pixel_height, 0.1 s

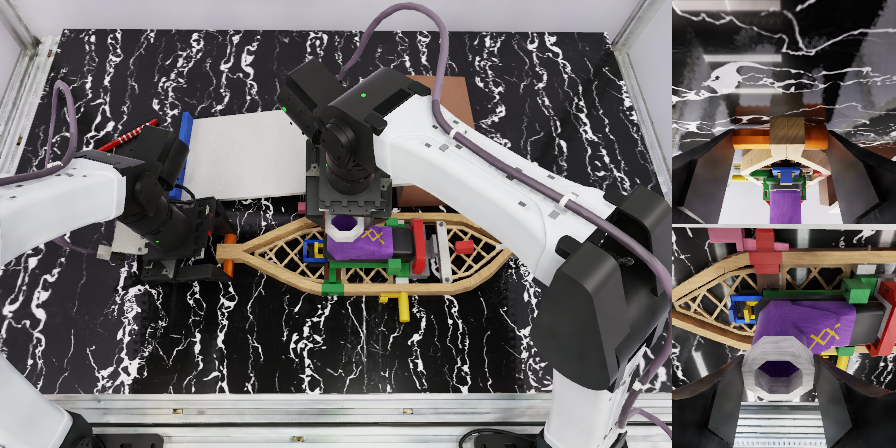R 21 603 313, -2 97 25, 100 2 1, 53. L -164 708 300, 25 97 1, -1 0 100, 71. Camera 724, 1 89 45, 100 -1 0

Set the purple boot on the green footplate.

R351218120500500499486 L224255016500500500488
